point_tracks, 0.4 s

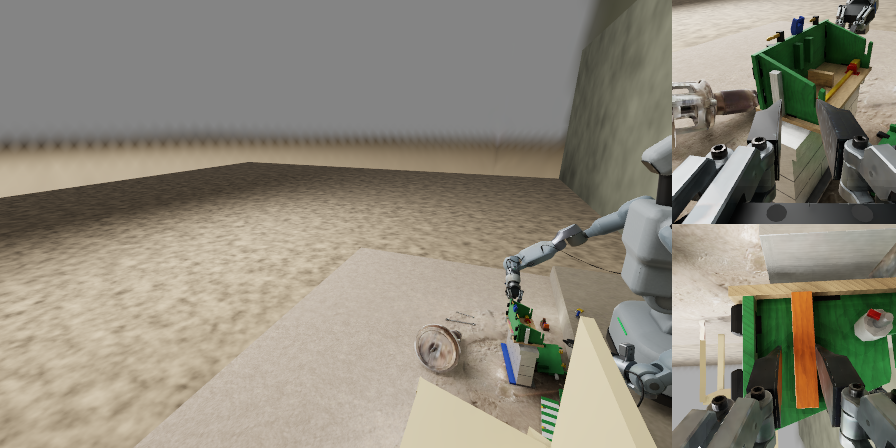R 984 457 1849, -26 71 -65, 95 9 -29, 23. L 983 496 1435, -28 -11 95, 96 -2 28, 23. Camera 1219, 0 -96 -28
0: (514.1, 289.3, 1.928)
1: (511.5, 307.0, 1.856)
2: (520.2, 308.2, 1.843)
10: (596.2, 354.3, 1.321)
11: (571.3, 340.3, 1.441)
12: (563.6, 341.5, 1.429)

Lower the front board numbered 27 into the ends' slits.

0: (514.2, 287.6, 1.936)
1: (511.9, 305.2, 1.863)
2: (520.6, 306.4, 1.851)
10: (597.1, 353.9, 1.321)
11: (573.0, 340.7, 1.445)
12: (561.8, 343.3, 1.424)
